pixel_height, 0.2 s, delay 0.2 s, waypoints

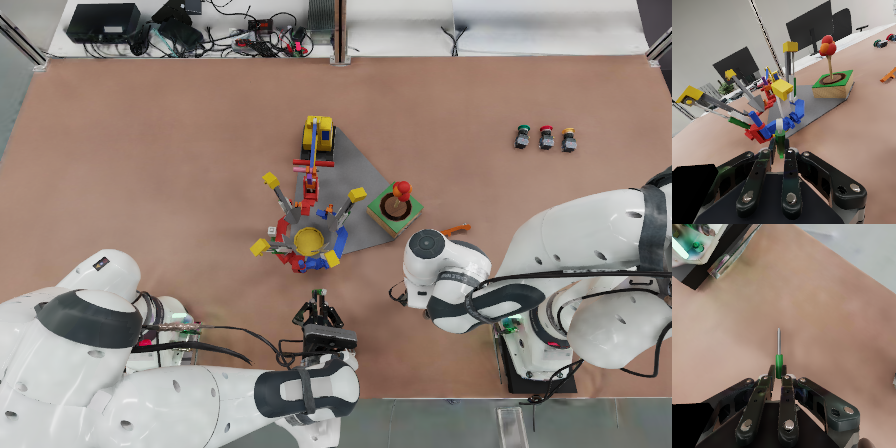R 224 1016 151, 13 98 -16, -77 0 -64, 11. L -51 939 136, -4 39 92, 92 38 -12, 14. Camera 1058, 0 94 34, 100 0 0

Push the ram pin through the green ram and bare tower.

R418280126481552476489 L317298117499499501487
